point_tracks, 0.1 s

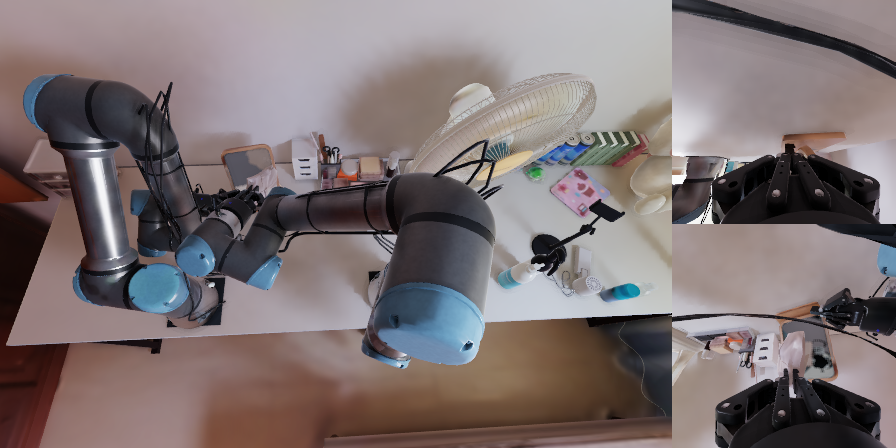R -228 -93 840, 14 -52 84, -98 -17 6, 9. L -311 -57 1035, 81 1 59, -27 -88 39, 0. Camera 950, 2 -42 -91
0: (235.7, 211.5, 0.740)
1: (258.8, 191.3, 0.840)
2: (248.6, 189.5, 0.841)
10: (207.8, 205.7, 0.964)
11: (244.5, 204.9, 1.039)
12: (245.4, 210.0, 1.031)

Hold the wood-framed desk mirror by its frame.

0: (235.6, 211.6, 0.739)
1: (257.1, 191.0, 0.840)
2: (250.1, 189.8, 0.841)
10: (207.8, 205.6, 0.964)
11: (244.5, 204.8, 1.039)
12: (245.4, 209.9, 1.031)
